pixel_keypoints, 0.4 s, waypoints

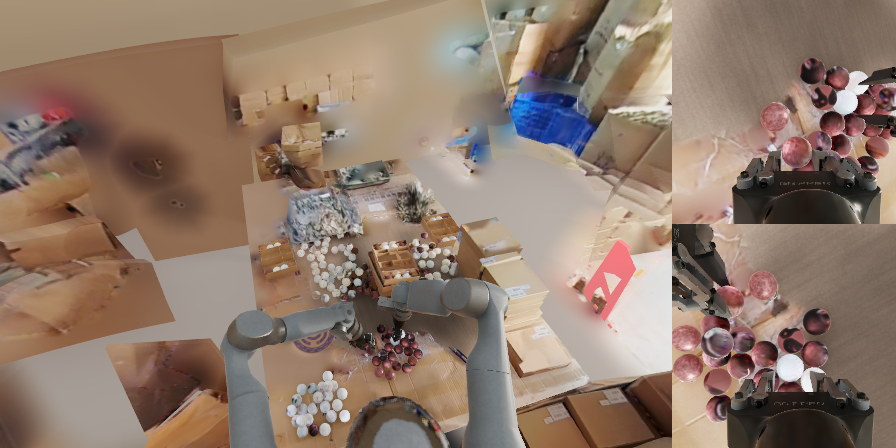R 243 457 1304, 2 70 71, 26 -69 68, 42. L 136 497 1272, 42 62 67, 90 -20 -38, 36. Camera 1310, -2 -71 -71

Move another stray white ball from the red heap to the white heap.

R562647503558677506560660500 L523668504539685505528686502
